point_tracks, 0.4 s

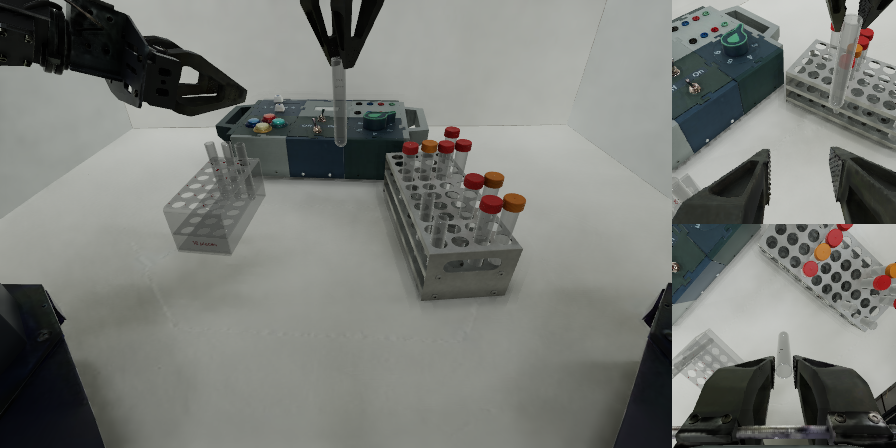R 5 -178 365, 3 81 59, 66 42 -62, 14. L -113 -136 351, 72 -1 69, 61 49 -63, 31. Camera 313, -2 -80 -60
0: (336.8, -99.2, 0.294)
1: (330.1, 53.3, 0.375)
2: (351.3, 57.1, 0.354)
10: (79.0, 50.5, 0.268)
11: (235.6, 96.3, 0.335)
12: (215.1, 84.0, 0.367)

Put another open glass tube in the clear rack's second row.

0: (297.5, -109.1, 0.292)
1: (302.0, 47.1, 0.369)
2: (313.5, 49.4, 0.356)
10: (96.2, 49.4, 0.264)
11: (251.1, 96.3, 0.332)
12: (228.1, 84.7, 0.364)
